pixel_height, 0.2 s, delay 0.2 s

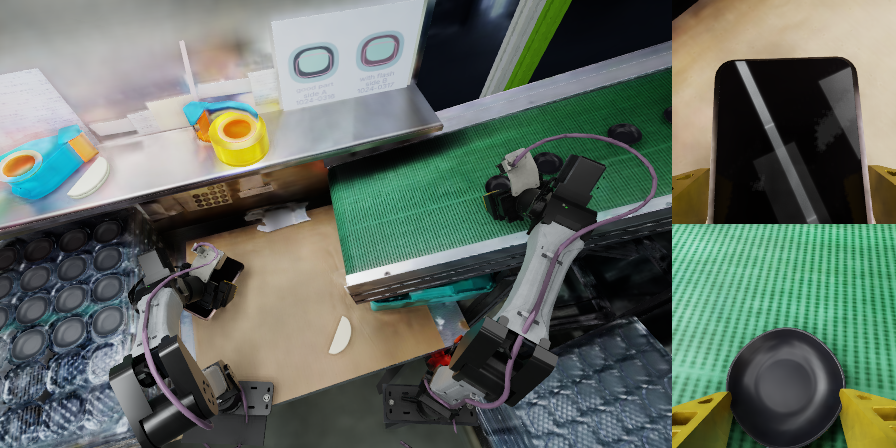R 354 631 467, -9 63 77, 92 -24 30, 55. L -315 854 360, 26 80 54, 90 1 -44, 78. Camera 927, -1 85 52, 100 2 0

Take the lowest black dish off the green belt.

R504189306500498500493 L214279100500496500493
